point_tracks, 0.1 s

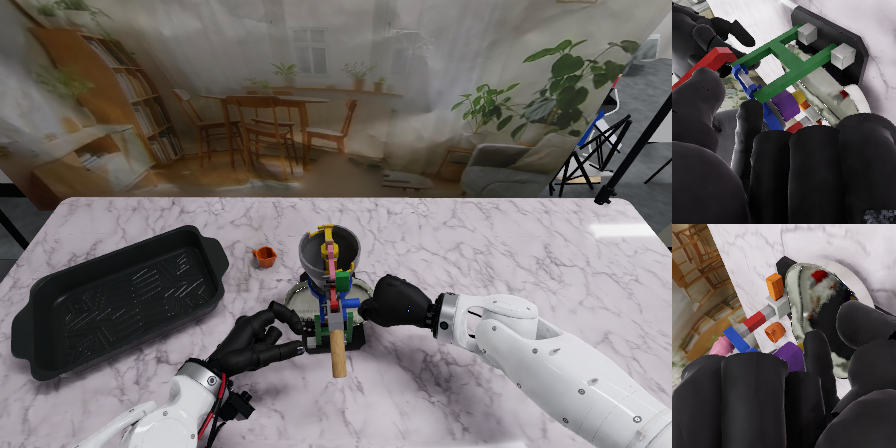R 84 164 715, -20 38 90, 86 52 -3, 18, tips -14 -134 184, 0 -163 191, -24 -135 99, -2 -129 88, 10 -129 84. L -60 188 603, 99 -6 9, -10 -44 89, 20, tips -12 142 196, 0 163 186, -23 135 90, -9 132 79, 7 126 76. Camera 705, 1 -68 -73
0: (400.3, 295.2, 0.607)
1: (370.2, 302.4, 0.716)
2: (386.8, 312.5, 0.715)
3: (-0.014, -0.134, 0.184)
4: (0.000, -0.163, 0.191)
5: (-0.024, -0.135, 0.099)
6: (-0.002, -0.129, 0.088)
7: (0.010, -0.129, 0.084)
10: (225.9, 343.5, 0.593)
11: (299.5, 329.0, 0.621)
12: (299.8, 346.3, 0.585)
13: (-0.012, 0.142, 0.196)
14: (0.000, 0.163, 0.186)
15: (-0.023, 0.135, 0.090)
16: (-0.009, 0.132, 0.079)
17: (0.007, 0.126, 0.076)

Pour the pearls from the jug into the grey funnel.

0: (399.9, 296.5, 0.606)
1: (369.0, 303.2, 0.715)
2: (387.2, 314.2, 0.714)
4: (0.000, -0.162, 0.191)
10: (225.9, 343.5, 0.593)
11: (299.5, 328.3, 0.622)
12: (299.8, 347.0, 0.583)
